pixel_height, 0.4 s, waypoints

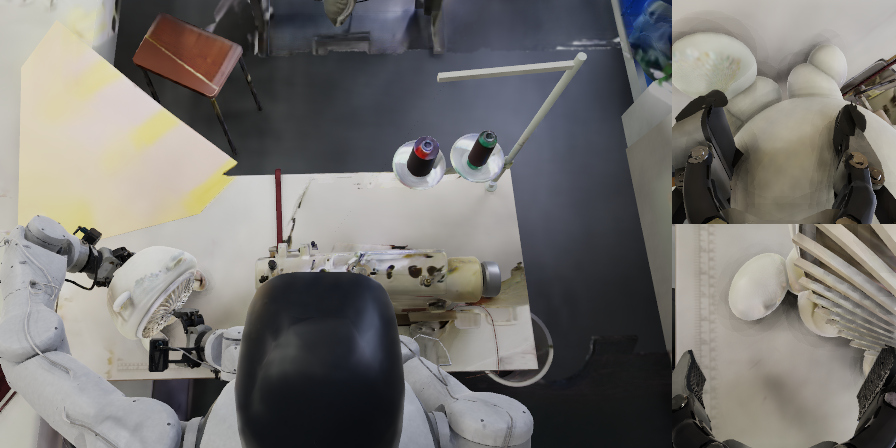R -376 1318 152, -74 64 22, 3 -30 95, 120. L -485 1302 297, 54 84 -6, 64 -36 68, 73. Camera 1394, 0 95 31, 100 0 0

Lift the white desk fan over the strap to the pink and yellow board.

R176336080500500501499 L138274093500501499539
